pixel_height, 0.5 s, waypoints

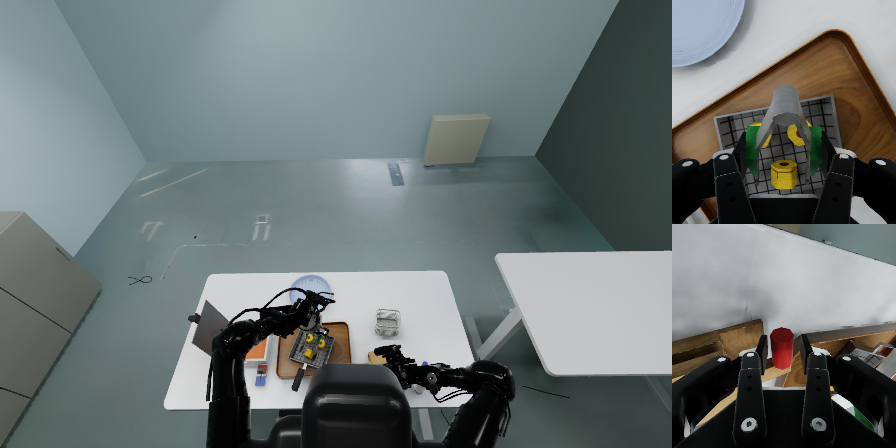R 82 1192 349, -48 85 21, -87 -42 -27, 35. L -99 1116 498, 11 97 20, 88 0 -48, 58. Camera 1239, -1 72 69, 100 2 0

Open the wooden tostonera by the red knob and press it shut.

R363378046499500500465 L316331119499500500480
